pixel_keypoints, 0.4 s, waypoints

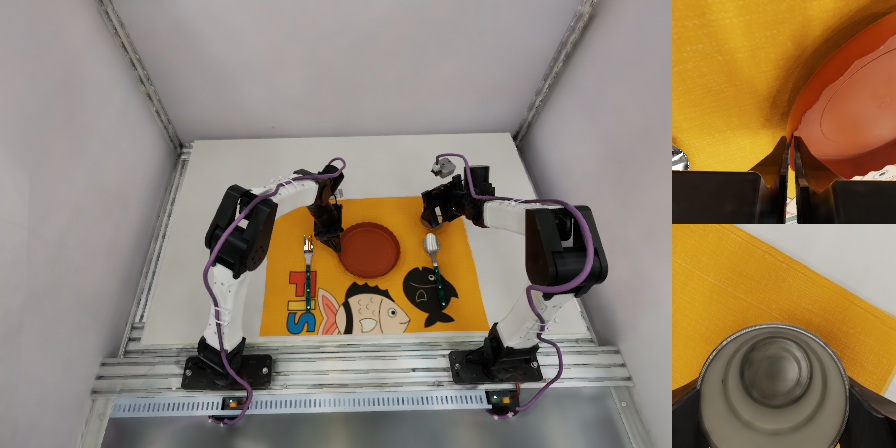R 279 -41 1047, -38 -18 91, 86 -43 28, 74. L 4 63 1022, 31 51 80, 95 -14 -28, 4. Camera 916, -1 -55 -83

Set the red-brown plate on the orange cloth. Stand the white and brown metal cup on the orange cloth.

R627488500586488501610469499 L488505501506539498500540496
